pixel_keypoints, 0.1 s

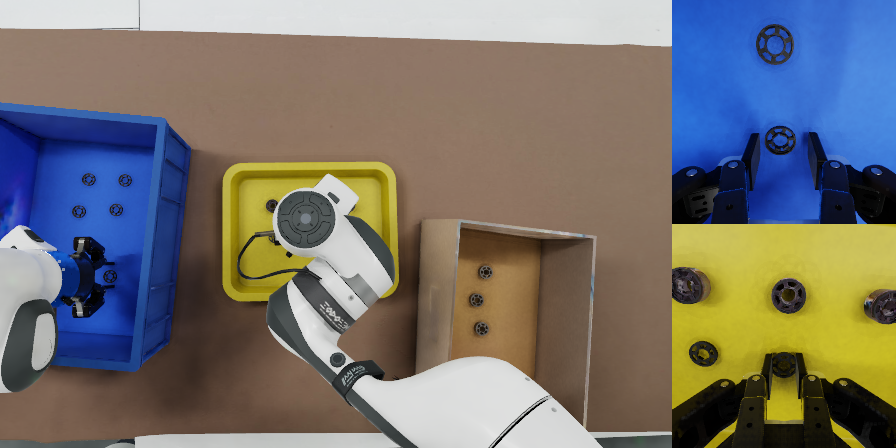R -46 24 843, -4 9 100, 99 -11 5, 24. L -434 97 819, -3 8 100, -3 -100 8, 40. Camera 862, 4 -8 -100

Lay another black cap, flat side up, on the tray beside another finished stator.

R476514499471521500482519499 L236582502273557502273599502
